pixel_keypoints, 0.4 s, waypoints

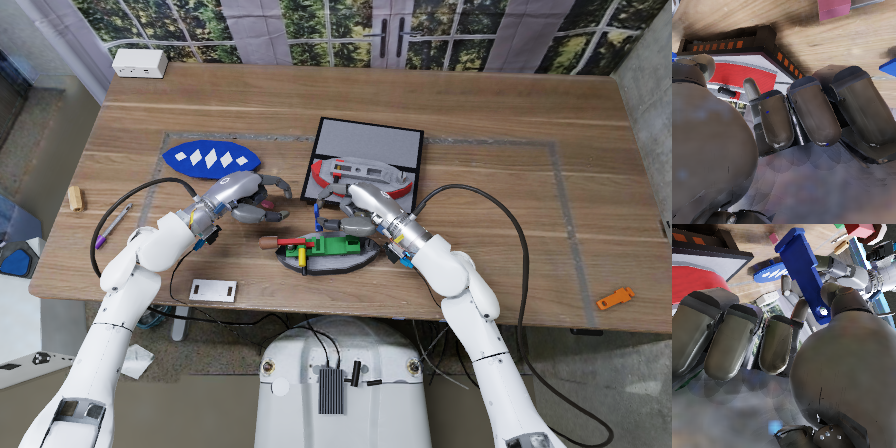R -33 -22 795, -85 25 46, 4 91 -42, 16, tips -63 -151 225, -63 -177 225, -31 -144 132, -12 -150 119, 3 -158 114. L -111 -41 859, 69 33 64, 6 -91 41, 32, tips -68 144 222, -67 186 222, -29 146 128, -12 151 120, 5 160 111. Camera 855, -2 -42 -91

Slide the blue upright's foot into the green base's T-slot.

R534468523482484515482498524r500500500 L405440500451459498450486501t500499500i500499500r500500500
